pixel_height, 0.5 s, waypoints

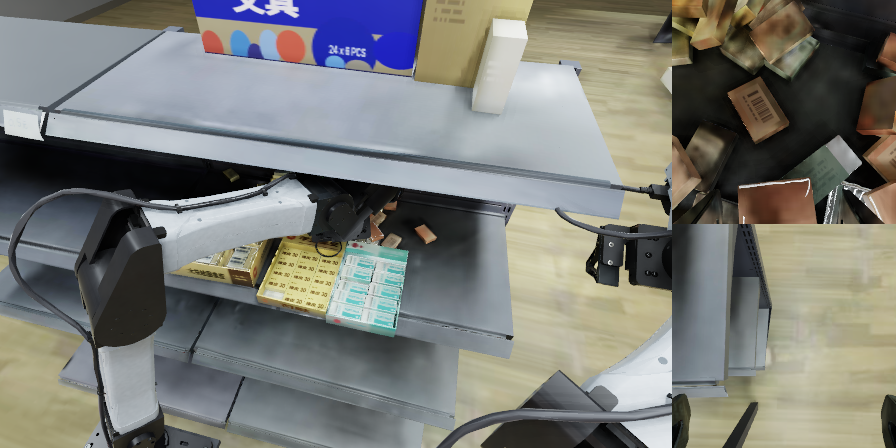R 374 371 275, 14 86 50, 97 -1 -25, 98. L 4 512 502, -3 71 70, 100 -3 8, 56. Camera 557, 0 72 69, 100 0 0

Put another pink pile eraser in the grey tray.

R637272187 L338221044499498500501
